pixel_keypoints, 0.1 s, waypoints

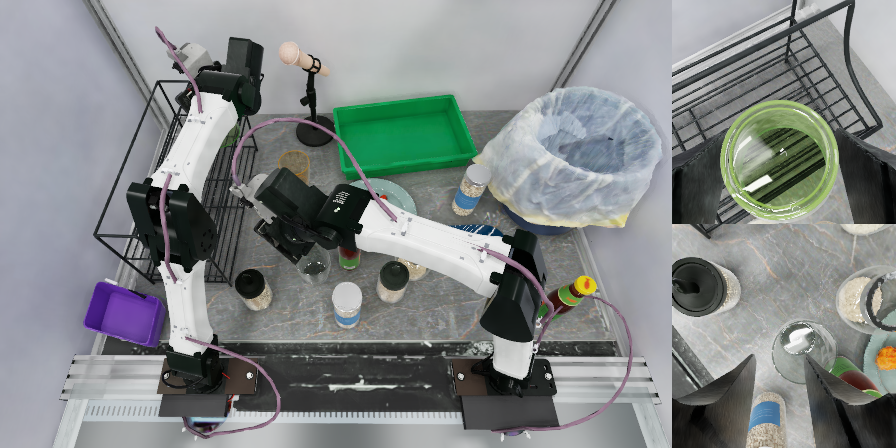R -92 37 743, -50 9 86, 54 -75 39, 36. L -285 -247 841, -73 -21 65, 54 -76 35, 74. Camera 860, -3 -50 -87

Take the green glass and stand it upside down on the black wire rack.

R483539543452565542469529543 L398338505370322483355345497
